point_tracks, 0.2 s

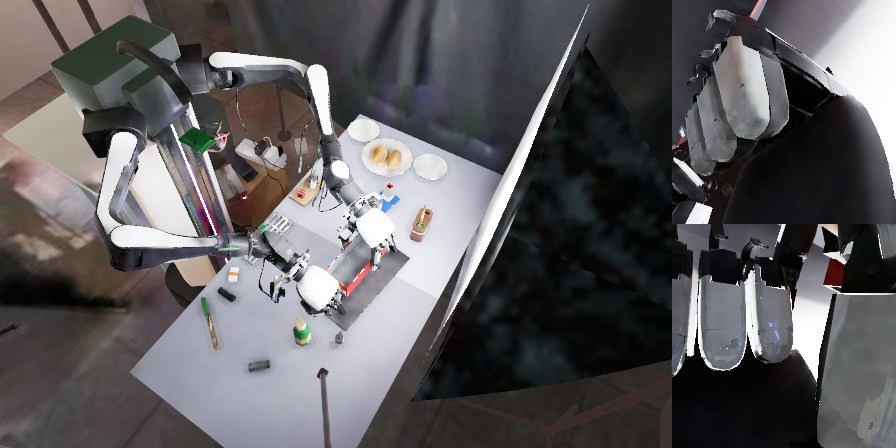R -36 199 1153, 31 18 93, -78 -51 36, 18, tips 34 91 71, 35 46 75, 22 74 4, 40 70 -7, 51 71 -24. L 70 85 1218, -46 83 32, 77 55 -32, 81, tips 30 -121 86, 32 -14 90, 20 -70 21, 33 -71 6, 48 -69 -7. Camera 1161, 0 -56 -83
0: (305.8, 296.8, 1.041)
1: (328.1, 301.9, 1.146)
2: (317.3, 293.8, 1.159)
3: (0.034, 0.091, 0.071)
4: (0.035, 0.046, 0.075)
5: (0.022, 0.074, 0.004)
6: (0.040, 0.070, -0.007)
7: (0.051, 0.071, -0.024)
10: (381.4, 218.8, 1.180)
11: (374.8, 264.1, 1.202)
12: (346.8, 243.7, 1.235)
13: (0.030, -0.121, 0.086)
14: (0.032, -0.014, 0.090)
15: (0.020, -0.070, 0.021)
16: (0.033, -0.071, 0.006)
17: (0.048, -0.069, -0.007)

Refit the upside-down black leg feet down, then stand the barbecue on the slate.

0: (307.6, 296.9, 1.045)
1: (327.3, 300.7, 1.152)
2: (321.7, 296.3, 1.160)
10: (384.4, 220.1, 1.183)
11: (371.1, 260.5, 1.214)
12: (355.6, 248.8, 1.232)
